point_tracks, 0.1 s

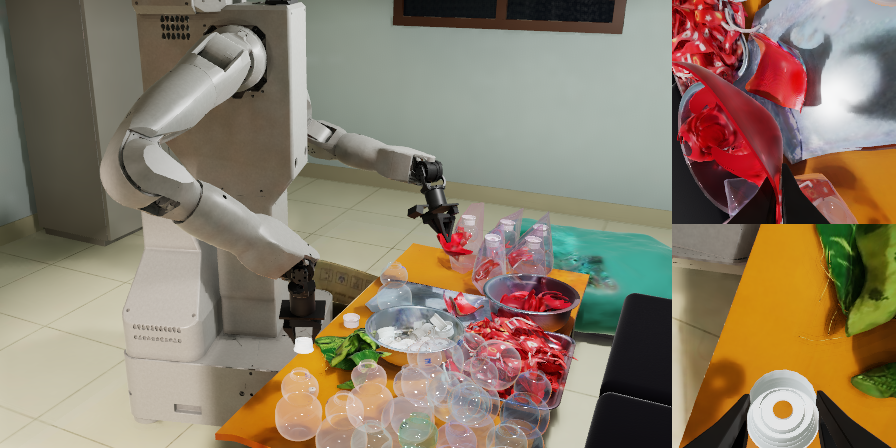R -75 269 1671, 1 85 52, 100 2 -4, 40. L 318 43 2048, 22 95 -24, -52 32 79, 3. Base. Camera 935, 0 -94 -34
0: (302.4, 298.0, 1.608)
1: (291.1, 338.8, 1.672)
2: (316.9, 339.3, 1.670)
10: (436.1, 199.8, 2.076)
11: (444.1, 240.2, 2.057)
12: (449.3, 237.8, 2.039)
base: (0.000, 0.000, 0.000)

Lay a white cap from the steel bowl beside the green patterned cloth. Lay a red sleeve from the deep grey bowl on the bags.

0: (295.8, 305.3, 1.607)
1: (288.1, 345.8, 1.671)
2: (309.1, 346.0, 1.669)
10: (433.1, 199.2, 2.088)
11: (442.4, 238.6, 2.059)
12: (446.3, 236.1, 2.043)
